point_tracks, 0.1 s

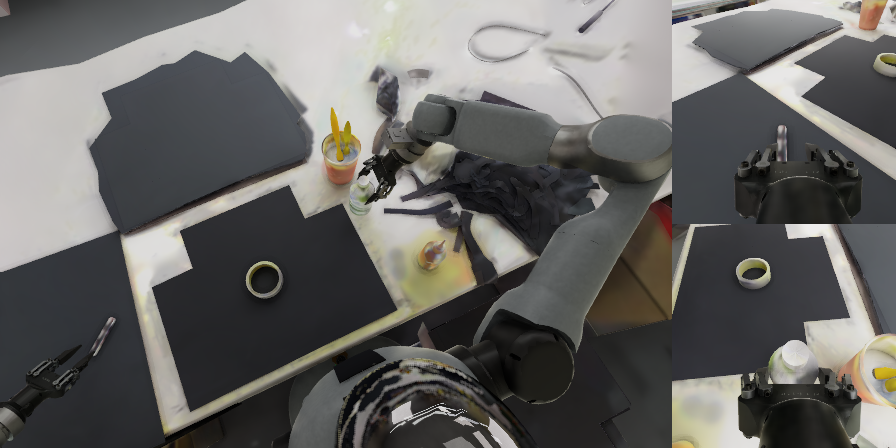R 71 -86 1011, -49 47 73, -33 -88 34, 66. L -629 318 927, 27 -44 86, 93 34 -13, 39. Camera 1056, 0 -36 -93
0: (388.3, 166.6, 0.923)
1: (367.9, 206.1, 0.996)
2: (356.6, 179.1, 1.026)
10: (38.2, 390.7, 0.824)
11: (94.4, 355.6, 0.923)
12: (74.4, 346.7, 0.931)

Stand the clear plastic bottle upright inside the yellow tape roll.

0: (376.3, 174.1, 0.909)
1: (353.6, 207.0, 0.988)
2: (347.6, 192.4, 1.004)
10: (42.9, 388.1, 0.819)
11: (99.3, 353.2, 0.917)
12: (79.2, 343.8, 0.925)
